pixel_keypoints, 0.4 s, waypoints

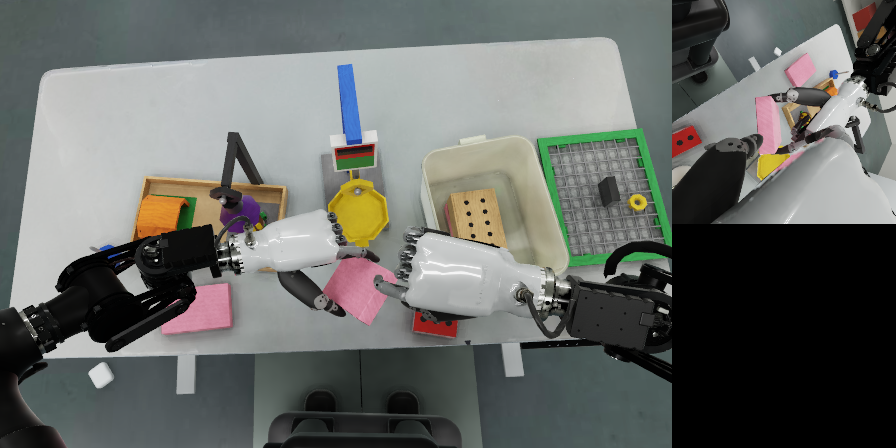R 72 75 637, -59 15 79, -70 -59 -40, 39, tips 31 95 226, 41 153 226, 11 109 168, -6 123 161, -22 138 155. L 21 83 759, 73 51 45, 56 -83 5, 73, tips -55 73 231, -64 169 224, -16 105 170, 1 120 164, 17 134 159. Camera 869, -5 -29 -96

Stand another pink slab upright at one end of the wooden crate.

R630592561572623551541583551t500500500i500500500l500500500 L452523500530552499501618500t500500500i499500500m500500500
